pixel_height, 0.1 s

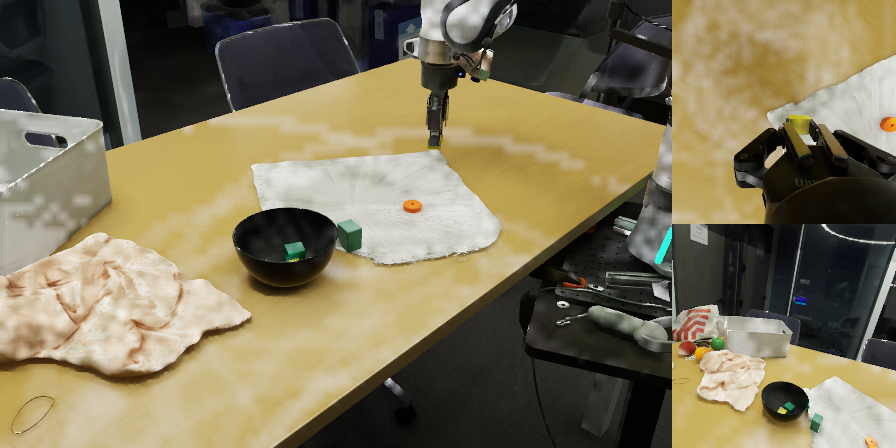R 216 542 1280, 3 100 -1, -26 0 -97, 35. Camera 606, 0 51 86, 100 0 0

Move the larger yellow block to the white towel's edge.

R456132069501499504465
